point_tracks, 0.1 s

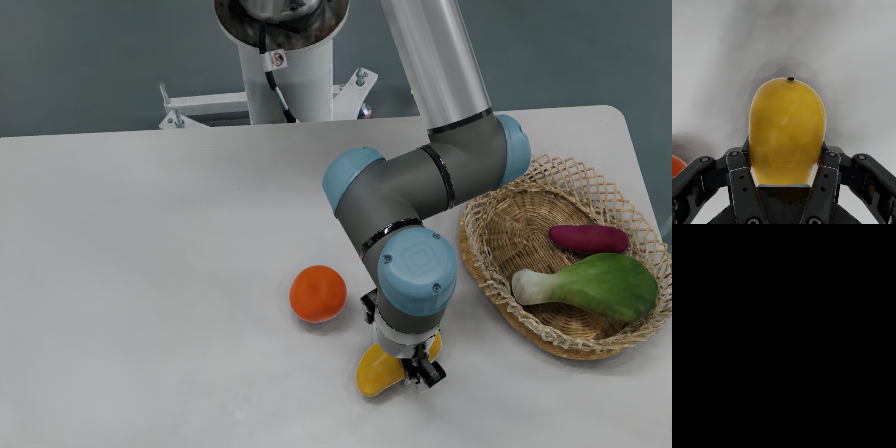R 81 179 984, 0 47 89, 57 73 -38, 59. Camera 973, 0 -46 -89
0: (404.7, 327.3, 0.878)
1: (379.5, 334.8, 0.999)
2: (415.0, 381.9, 0.969)

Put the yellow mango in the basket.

0: (404.4, 324.7, 0.873)
1: (387.9, 344.3, 0.987)
2: (405.4, 367.5, 0.972)
